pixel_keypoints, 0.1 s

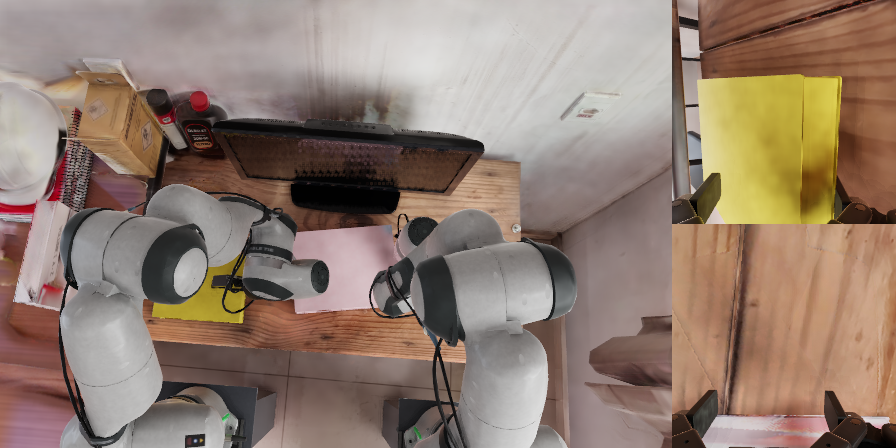R 178 107 1405, 0 26 97, 8 96 -26, 89. L -279 162 1364, -70 14 70, 71 23 67, 88. Camera 1401, 0 -26 -97

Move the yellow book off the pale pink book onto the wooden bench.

R567548499559534498563590500 L426591500416600502378590498
